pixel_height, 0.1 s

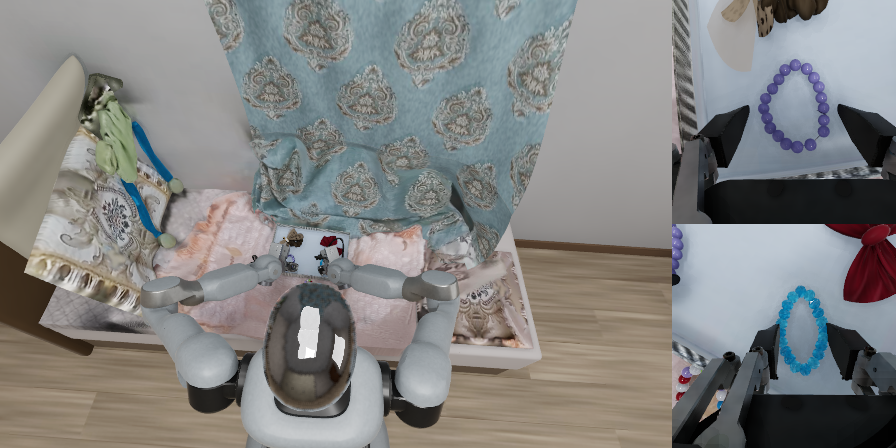R -9 1374 667, -19 86 48, 93 1 35, 41. L -173 1374 680, 13 86 50, 97 0 -25, 80. Camera 1390, 2 84 54, 100 -3 0

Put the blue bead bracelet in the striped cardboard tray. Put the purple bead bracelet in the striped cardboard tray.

R326267014500500500523 L287263016500500500501
